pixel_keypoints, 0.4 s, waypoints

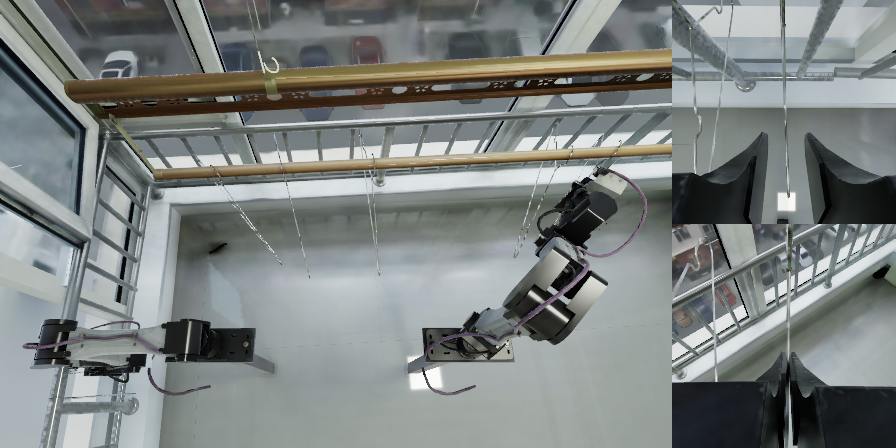R 588 -81 999, 53 -66 53, 84 51 -20, 2. L -695 426 1260, -76 30 57, -7 -92 39, 30. Camera 1031, -1 -39 -92

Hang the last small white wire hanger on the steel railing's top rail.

R736498461743447465749452467 L293696452282681467276711465
